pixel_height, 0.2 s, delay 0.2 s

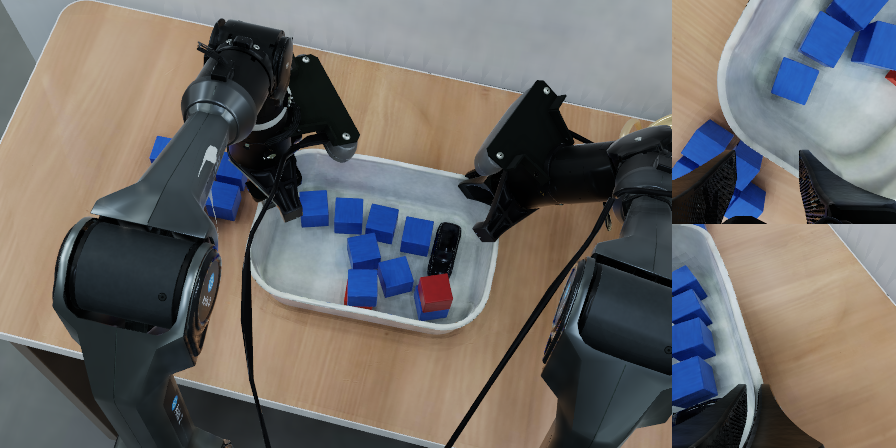R 151 890 472, -60 73 32, 57 11 82, 10. L -75 867 462, -1 100 0, 43 0 -91, 43. Camera 959, 0 90 43, 100 0 0

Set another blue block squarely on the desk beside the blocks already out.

R473184068500500500495 L304182087498536500499
